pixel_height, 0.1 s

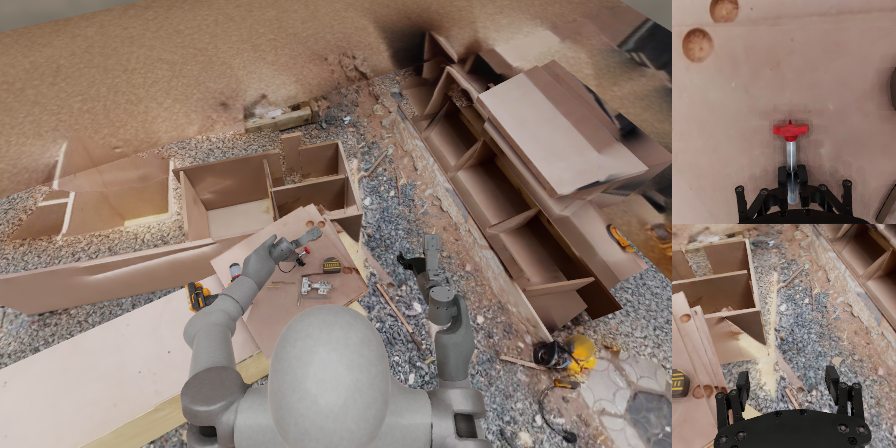R 262 1001 464, -6 56 83, 100 -2 8, 70. L -136 1258 571, 16 92 36, 64 18 -75, 10. Camera 1272, 1 87 50, 100 -1 0

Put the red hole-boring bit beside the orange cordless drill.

L297256026500500500490
